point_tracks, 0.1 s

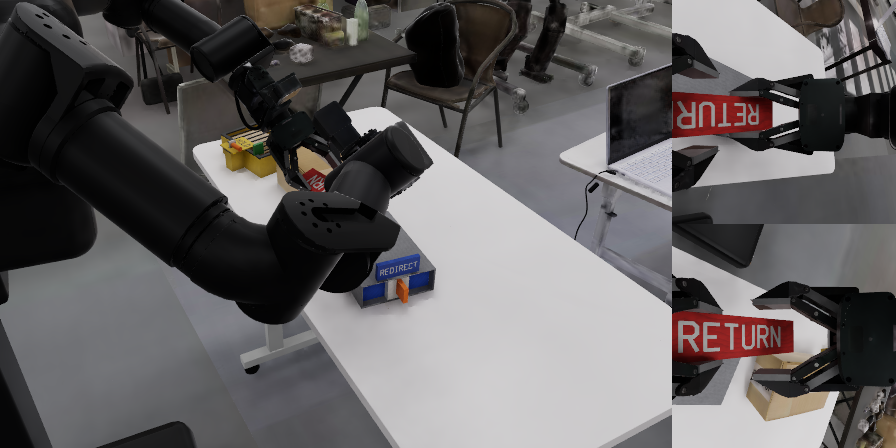R 10 -44 1104, -29 22 93, 76 -54 37, 44. L -24 -82 1125, 59 80 -3, -76 55 -36, 67. Camera 761, 0 -83 -56
0: (363.9, 179.6, 0.992)
1: (327.8, 208.8, 1.092)
2: (354.8, 189.9, 1.116)
10: (283.4, 125.4, 1.128)
11: (303.9, 191.2, 1.109)
12: (340.7, 166.2, 1.140)

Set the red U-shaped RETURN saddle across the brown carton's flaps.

0: (363.9, 179.5, 0.992)
1: (331.7, 206.1, 1.096)
2: (351.2, 192.4, 1.112)
10: (285.7, 128.8, 1.127)
11: (305.9, 194.9, 1.108)
12: (343.1, 169.6, 1.140)
